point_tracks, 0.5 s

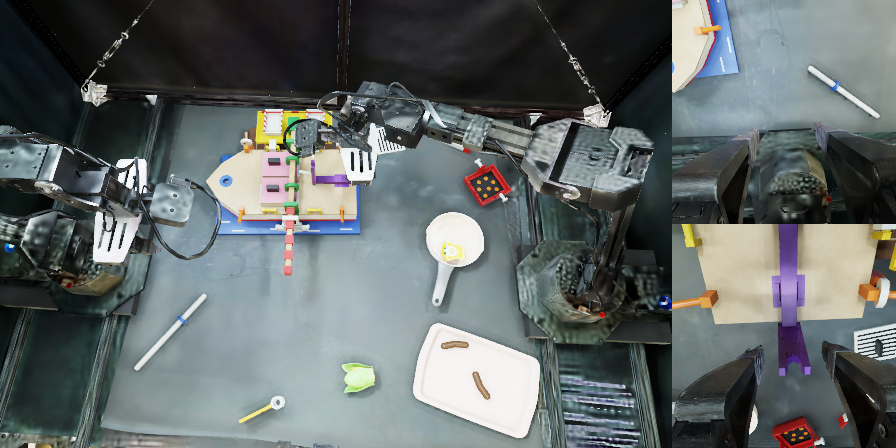R 44 -109 867, -3 34 94, 0 -94 34, 45. L -284 13 702, 16 35 92, -6 94 -35, 44. Camera 899, 0 -35 -94
0: (363.7, 136.1, 0.754)
1: (358.7, 183.4, 0.856)
2: (357.9, 153.6, 0.878)
10: (109.1, 202.3, 0.591)
11: (153.0, 251.9, 0.691)
12: (161.1, 213.6, 0.713)

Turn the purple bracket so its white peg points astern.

0: (363.0, 140.6, 0.771)
1: (359.3, 187.4, 0.872)
2: (358.5, 157.7, 0.895)
10: (108.9, 202.4, 0.591)
11: (152.9, 252.1, 0.690)
12: (161.1, 213.5, 0.713)
